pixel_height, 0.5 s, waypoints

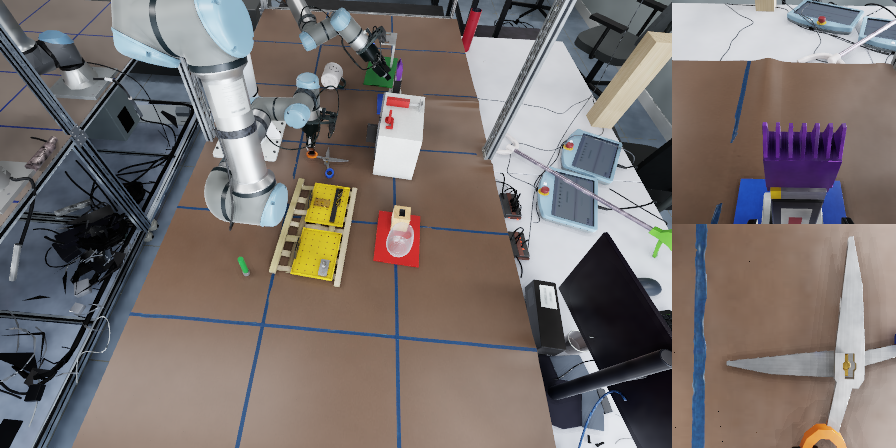R -84 982 1048, 0 100 0, -8 0 -100, 8. L 241 857 1398, 71 70 -6, -7 -2 -100, 59. Camera 1014, 1 82 57, 100 -1 0

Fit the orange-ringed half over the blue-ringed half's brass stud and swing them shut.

R312153021500499500492 L388074157500500500499
